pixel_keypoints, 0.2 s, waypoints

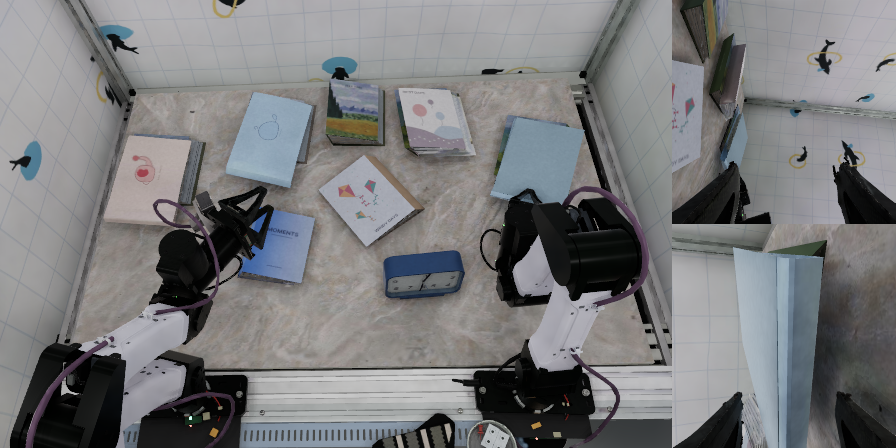R 390 -41 1027, 40 -62 68, 3 75 67, 49. L -129 -38 891, 60 -71 37, -14 -55 -82, 52. Camera 943, -5 -49 -87

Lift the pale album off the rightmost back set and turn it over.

R681513514693439513687474510 L381540499422448497433486502
